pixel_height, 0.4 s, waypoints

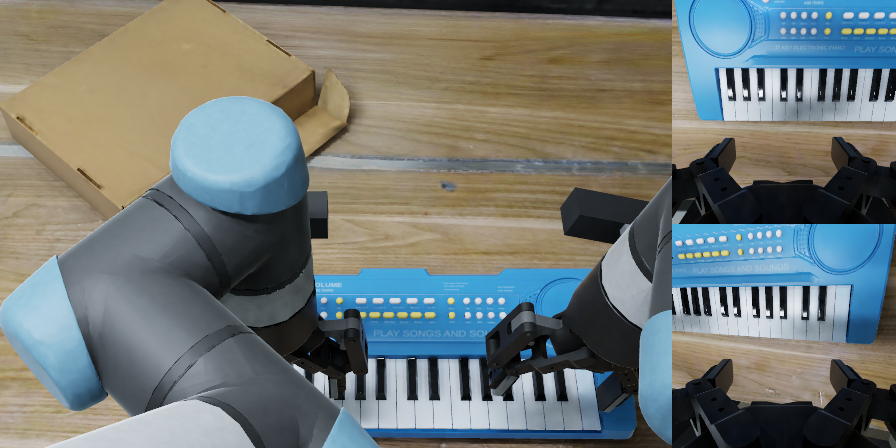R 174 674 338, -25 97 0, 97 25 -3, 85. L -48 684 347, 3 100 0, 100 -3 -1, 85. Camera 794, 0 80 60, 100 0 0

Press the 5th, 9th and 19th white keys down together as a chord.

R607383158501500500501 L233377147500500500501
